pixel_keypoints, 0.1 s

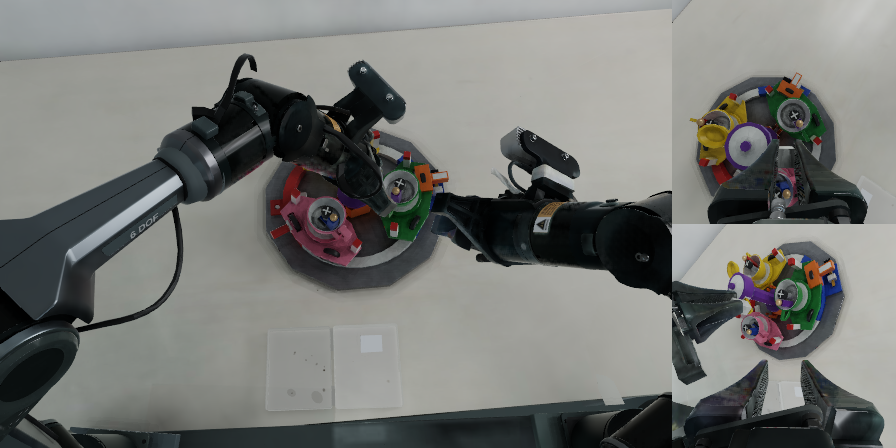R 136 6 557, -45 -2 89, 84 34 43, 33. L 41 -71 617, 45 9 89, 56 75 -36, 16. Camera 695, -4 -43 -90

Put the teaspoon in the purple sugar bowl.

R704514500602497502633518498 L494384501543425504533409495
